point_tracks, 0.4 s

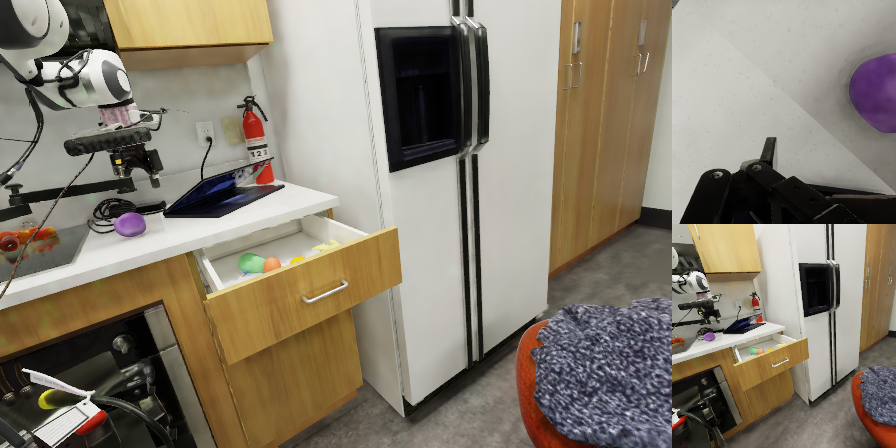R -541 -98 923, 12 94 32, -96 3 29, 87. Camera 389, -15 -94 -32
0: (130.3, 146.1, 0.885)
1: (159.4, 188.3, 0.908)
2: (129.4, 190.4, 0.939)

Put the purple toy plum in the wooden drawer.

0: (113.6, 151.6, 0.895)
1: (145.9, 191.7, 0.925)
2: (112.5, 196.3, 0.941)
